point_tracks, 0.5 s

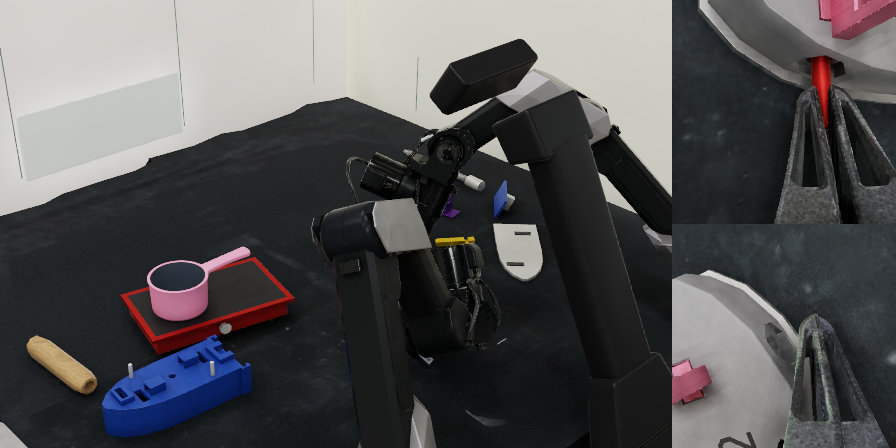R 65 108 1477, -42 91 5, -32 -20 93, 0. L 124 148 1409, -23 16 96, 63 -72 27, 7. Camera 843, 0 -87 -49
0: (415.0, 223.4, 1.471)
1: (382.9, 299.1, 1.468)
2: (378.0, 295.5, 1.487)
10: (454.2, 324.6, 1.293)
11: (430.3, 322.5, 1.412)
12: (418.6, 337.0, 1.405)

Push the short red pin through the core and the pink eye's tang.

10: (453.9, 325.4, 1.294)
11: (433.9, 319.1, 1.415)
12: (415.5, 341.6, 1.404)
